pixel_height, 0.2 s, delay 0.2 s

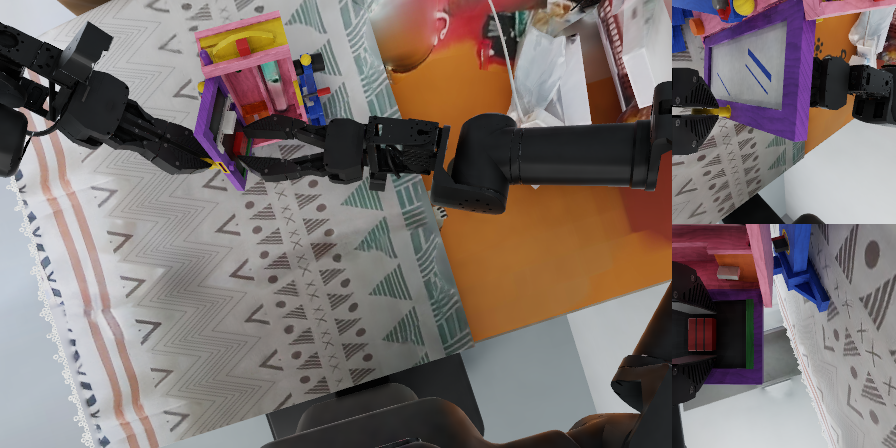R -125 667 113, -99 14 8, -11 -29 -95, 41. L -189 636 87, 73 59 -36, -13 -39 -91, 6. Camera 808, 1 100 -1, 100 -1 0

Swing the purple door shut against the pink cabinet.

R288144146500500500501 L200161172500500500494
